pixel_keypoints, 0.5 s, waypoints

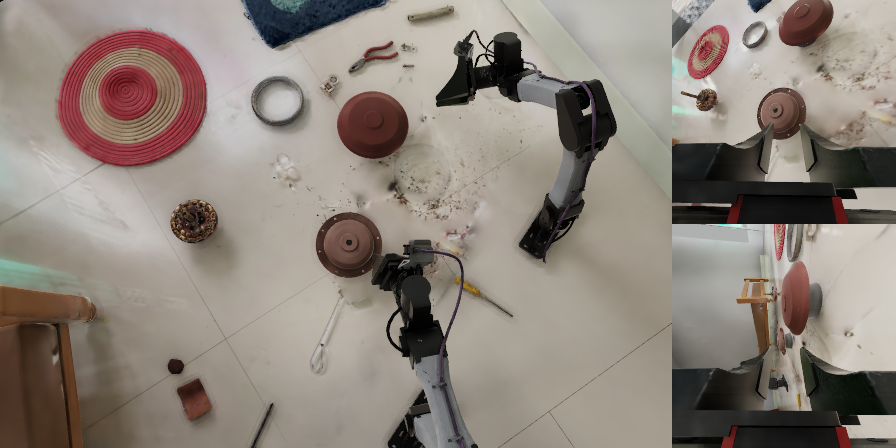R 275 -330 1364, -98 13 17, 19 10 98, 44. L 114 76 1204, -22 -76 61, 94 1 35, 43. Camera 1391, 0 -21 -98

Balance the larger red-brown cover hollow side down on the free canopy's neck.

R654304493607313494608329499 L564614501562549502535549500
